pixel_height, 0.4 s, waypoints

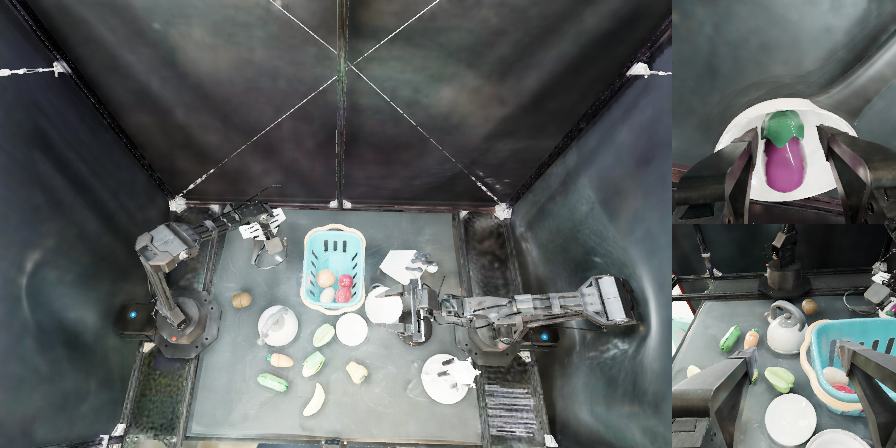R 110 972 210, -98 19 2, 2 0 100, 63. L -249 1220 542, -11 99 13, -87 -3 -49, 46. Camera 1241, 0 91 42, 100 0 0

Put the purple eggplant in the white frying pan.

R379310268500500500501 L262222107501501499501
